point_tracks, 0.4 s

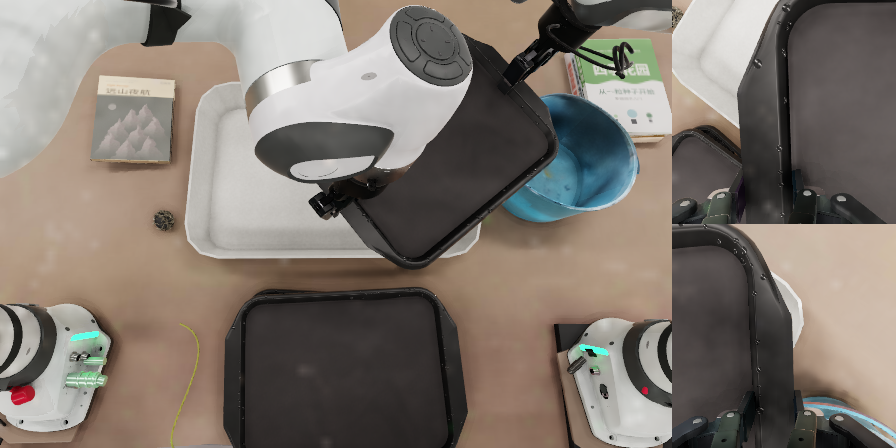R 315 -255 763, -25 34 91, 75 -53 40, 36. L 12 -34 638, -16 27 95, 77 -56 29, 39. Camera 860, 0 -28 -96
0: (559.9, 31.9, 0.654)
1: (502.4, 88.3, 0.752)
2: (520.5, 76.1, 0.774)
10: (361.4, 170.0, 0.524)
11: (358.7, 190.9, 0.646)
12: (328.8, 212.2, 0.629)

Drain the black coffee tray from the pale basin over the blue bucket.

0: (581.5, 26.0, 0.655)
1: (519.2, 76.4, 0.754)
2: (524.5, 72.6, 0.764)
10: (408.0, 152.8, 0.489)
11: (372.2, 184.7, 0.602)
12: (362.4, 191.9, 0.594)
